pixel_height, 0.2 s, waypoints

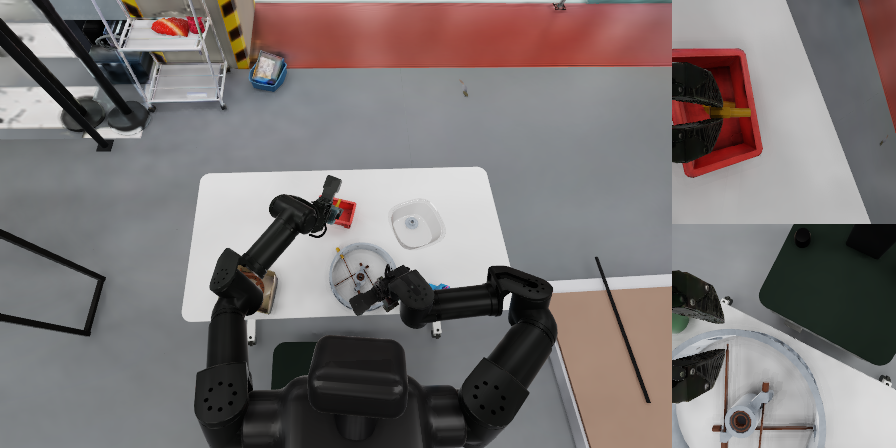R 170 1140 231, 0 100 0, -48 0 88, 29. L 15 1145 572, 24 82 52, 91 -1 -42, 13. Camera 1227, 1 91 41, 100 -2 0

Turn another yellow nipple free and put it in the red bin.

R381303068499500500501 L335210068500500500487
